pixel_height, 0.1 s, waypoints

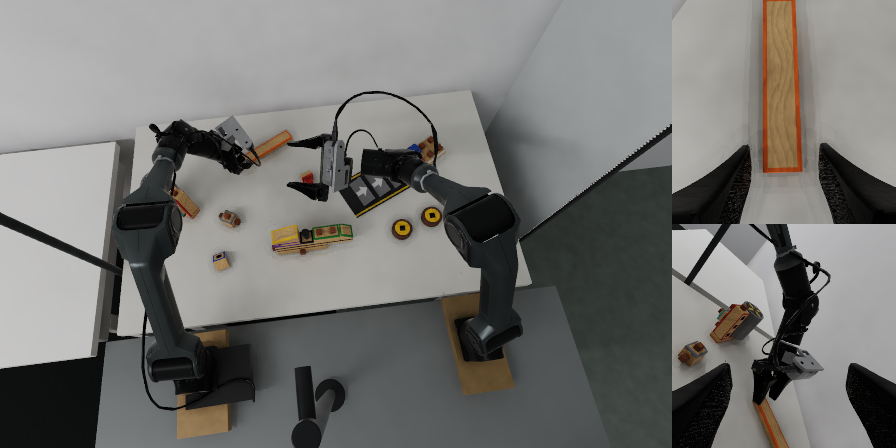R -104 703 419, -98 7 17, 8 -69 72, 88. L -274 873 543, 41 87 29, 58 0 -81, 53. Camera 908, -2 93 37, 100 2 0

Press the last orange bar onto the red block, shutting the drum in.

R294165205500500500501 L244159022500500501499
